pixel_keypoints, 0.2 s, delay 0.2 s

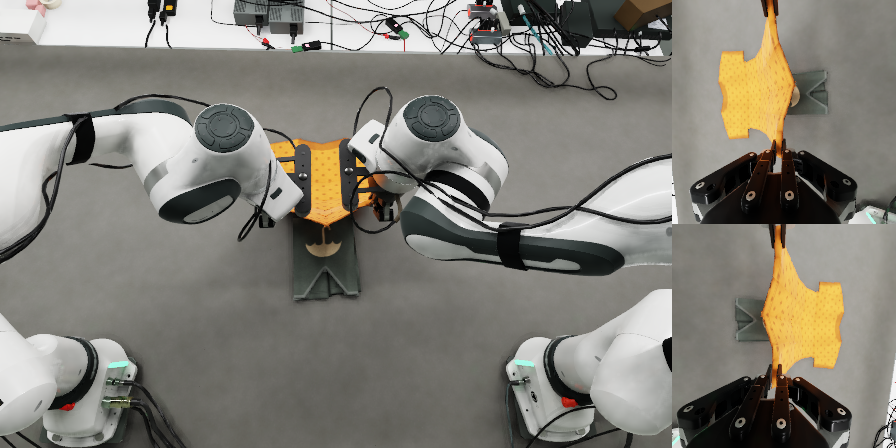R 81 -49 843, -11 24 96, -7 -97 23, 11. L -130 -37 837, 2 24 97, 3 97 -24, 12. Camera 1023, 3 -39 -92

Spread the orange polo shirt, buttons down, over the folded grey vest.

R556488522542517520541502517 L423496518436524517436510514
